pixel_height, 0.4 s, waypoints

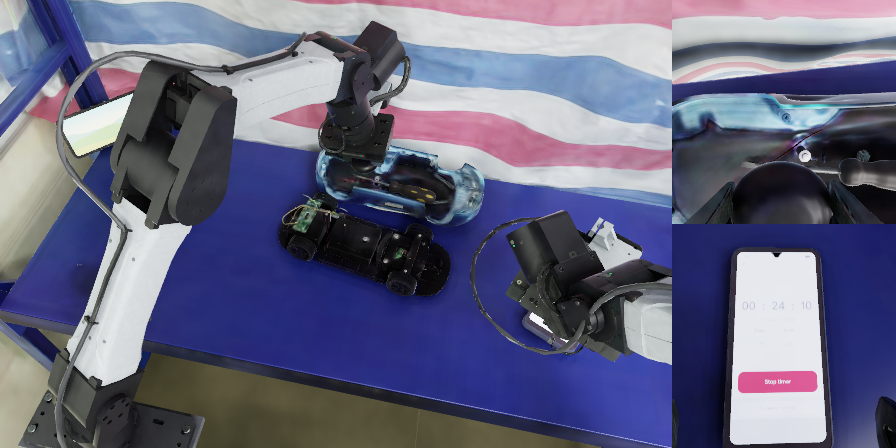R 322 622 332, 41 77 48, 77 -2 -63, 98. L 55 626 592, 21 94 26, 95 -12 -30, 45. Camera 698, 1 81 59, 100 -1 0

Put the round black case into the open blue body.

R572301076500500500501 L363172045495501504513
